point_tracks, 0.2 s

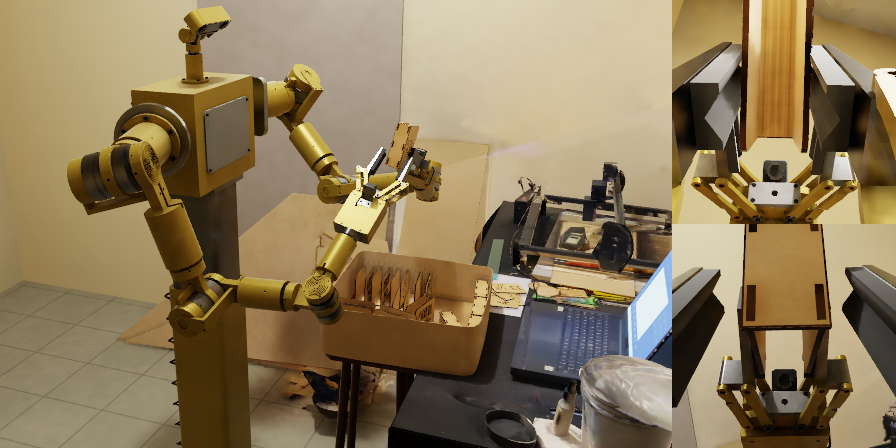R 136 -150 1726, 46 -76 46, 88 34 -33, 54. L 160 -171 1768, -26 -24 -94, -88 -35 33, 28. Camera 903, 0 -94 -34
0: (372.4, 197.2, 1.670)
1: (380.9, 153.1, 1.738)
2: (410.6, 163.3, 1.714)
10: (413.0, 166.9, 1.880)
11: (395.4, 147.4, 1.776)
12: (414.2, 154.1, 1.760)

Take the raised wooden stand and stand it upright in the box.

0: (372.0, 194.5, 1.660)
1: (380.2, 150.7, 1.730)
2: (410.7, 161.2, 1.705)
10: (413.1, 167.1, 1.881)
11: (397.2, 148.1, 1.775)
12: (412.6, 153.6, 1.762)
